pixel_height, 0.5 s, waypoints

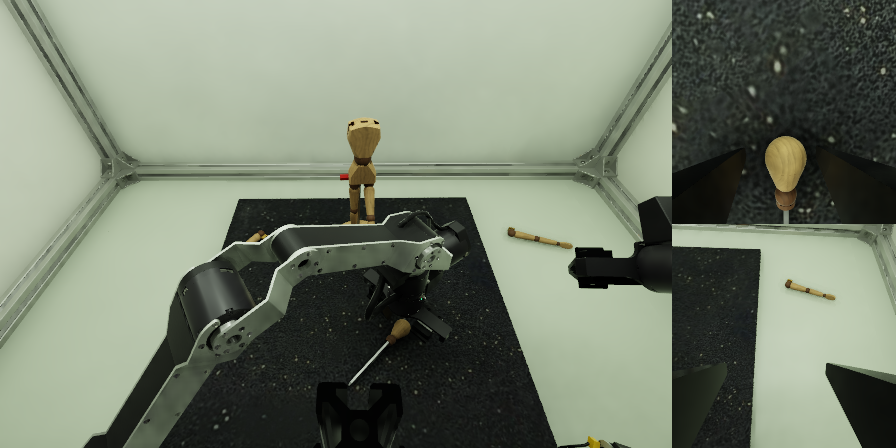R 361 385 281, 3 82 58, 100 0 -4, 76. L 105 570 300, 5 100 4, 70 -1 -72, 54. Camera 591, -2 71 70, 100 3 0

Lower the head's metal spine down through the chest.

R604270206 L401326020500500499480
